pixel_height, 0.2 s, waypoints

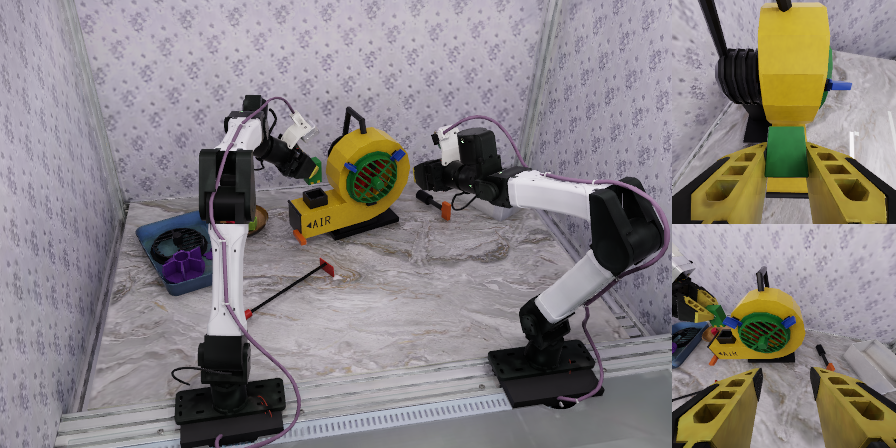R 205 678 1150, -42 33 84, 89 -1 45, 46. L -59 725 1238, 73 58 36, 45 -1 -89, 30. Camera 941, 0 58 81, 100 0 0

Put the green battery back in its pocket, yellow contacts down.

R429168264500500500501 L312171206500500501470
